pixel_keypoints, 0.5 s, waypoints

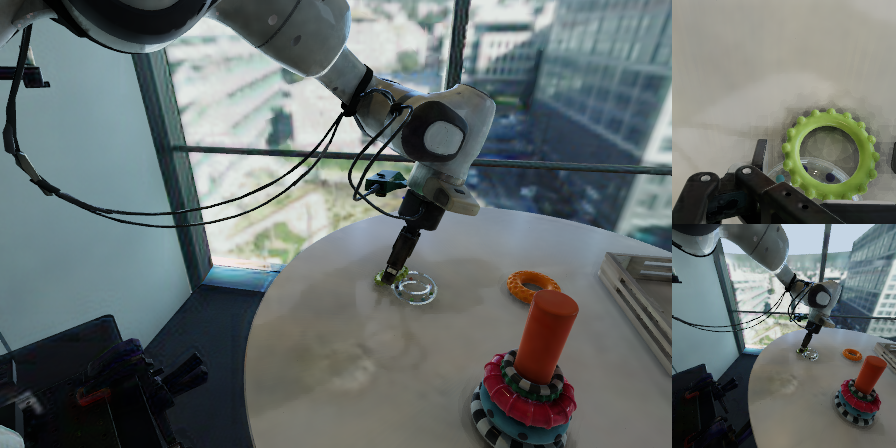R 104 95 704, -34 87 36, 33 -25 91, 88. Camera 436, -1 -88 -47

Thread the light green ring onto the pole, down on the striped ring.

R580494503550584541555568471
